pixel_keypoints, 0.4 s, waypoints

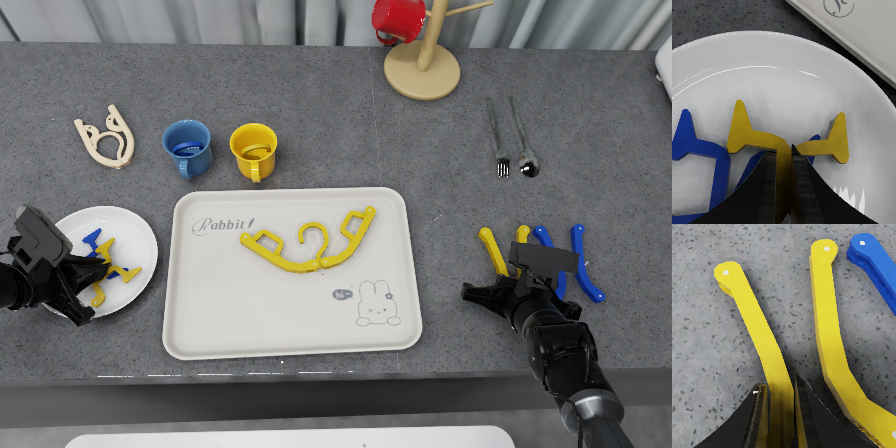R 266 91 786, 5 -24 97, 98 18 -1, 14. L -354 65 745, 43 -11 90, 74 61 -27, 9. Camera 745, 6 -46 -89

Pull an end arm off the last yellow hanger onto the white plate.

R695637500656584500684591500 L179594500269580497252553502
